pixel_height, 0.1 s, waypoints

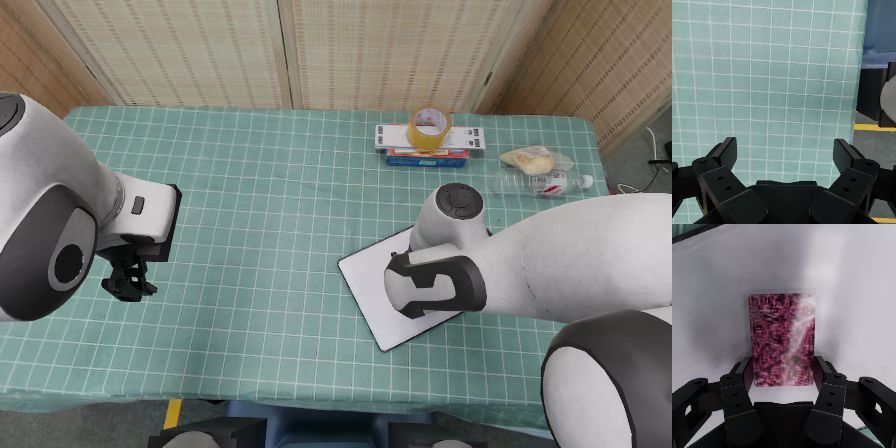R 180 843 254, 0 100 -1, -99 0 -13, 53. L -273 563 181, -1 100 -2, -3 -2 -100, 85. Camera 863, 0 92 39, 100 0 0

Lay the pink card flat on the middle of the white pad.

R417264023501500499485
